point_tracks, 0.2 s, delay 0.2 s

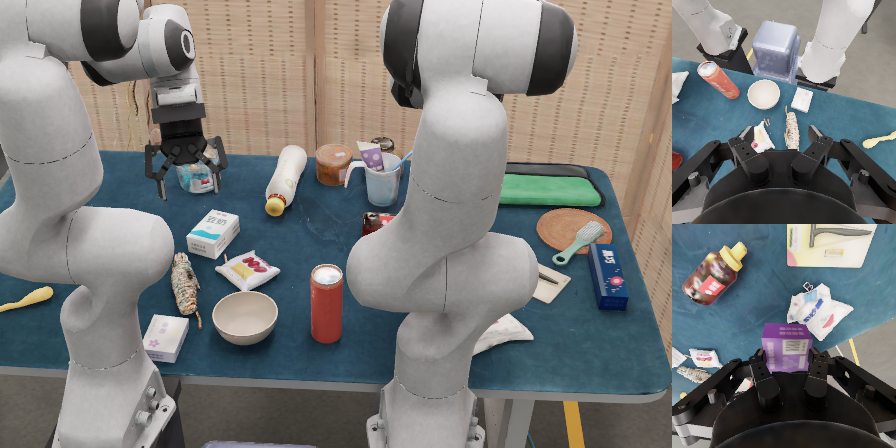R 188 -12 1510, -18 91 37, 79 36 -50, 58. L -263 -54 1515, 12 99 10, -98 14 -16, 85. Camera 1088, 0 -80 -61
0: (455.7, 154.9, 1.466)
1: (422.0, 209.9, 1.529)
2: (458.6, 225.2, 1.491)
10: (181.2, 128.0, 1.503)
11: (161.4, 198.0, 1.507)
12: (219.6, 190.3, 1.523)

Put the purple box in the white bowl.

0: (410.7, 138.6, 1.465)
1: (389.4, 199.6, 1.514)
2: (408.5, 205.3, 1.500)
10: (141.5, 116.2, 1.503)
11: (121.3, 185.0, 1.522)
12: (179.2, 178.6, 1.538)
